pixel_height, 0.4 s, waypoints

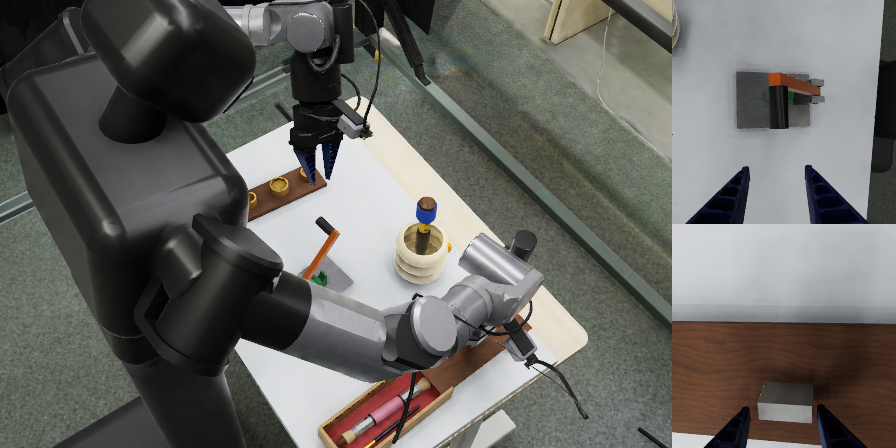R 262 1310 640, 7 100 5, -79 8 -61, 40. L -28 1127 872, 7 85 -52, -71 -32 -63, 36. Camera 1369, 0 83 56, 100 0 0

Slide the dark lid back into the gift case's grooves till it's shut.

R476337055500500500499 L321178242500500500501
